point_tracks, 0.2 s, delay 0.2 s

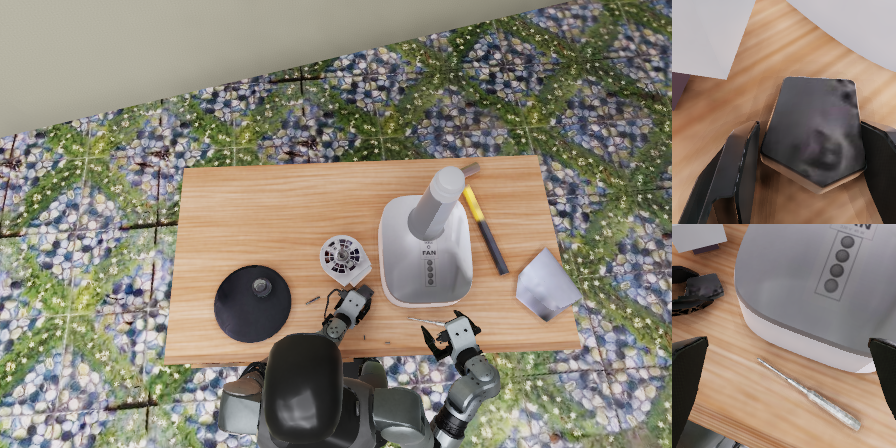R 248 232 964, -31 -49 81, 92 -37 13, 82. L 73 205 1158, 50 -47 73, 81 55 -21, 47. Camera 1169, -1 -34 -94
0: (470.3, 360.6, 0.867)
1: (421.6, 330.6, 0.957)
2: (459.7, 313.3, 0.971)
10: (340.7, 323.4, 1.071)
11: (371.3, 303.1, 1.151)
12: (351.9, 289.4, 1.165)

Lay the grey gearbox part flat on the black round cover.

0: (470.4, 360.6, 0.867)
1: (421.7, 330.6, 0.957)
2: (459.7, 313.3, 0.971)
10: (336.0, 334.4, 1.027)
11: (361.0, 307.8, 1.113)
12: (354.4, 303.0, 1.118)
